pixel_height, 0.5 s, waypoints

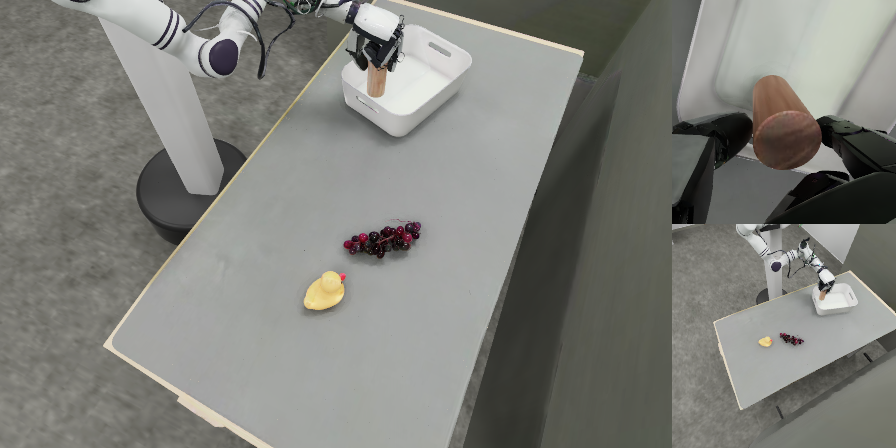R 95 689 827, 17 98 -5, 93 -17 -33, 45, tips 14 35 153, 16 107 157, -2 74 89, -21 74 81, -41 76 77. Camera 816, 0 86 50, 100 0 0

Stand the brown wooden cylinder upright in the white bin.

R377076099499500500481t500500500i500500500
